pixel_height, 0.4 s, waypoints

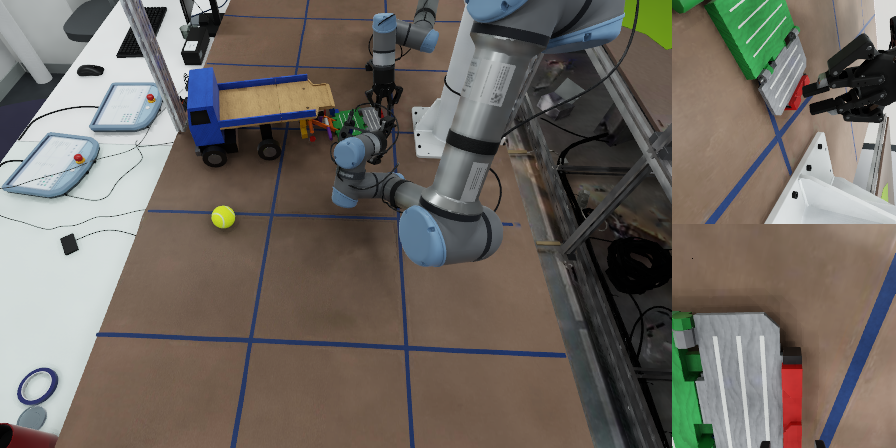R 177 949 1162, 8 94 -34, 98 -1 22, 33. L 172 881 959, 46 50 73, 26 -87 42, 86. Camera 998, 0 82 57, 100 0 0

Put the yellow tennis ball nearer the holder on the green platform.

R384104081500500500501 L388138117500500500501
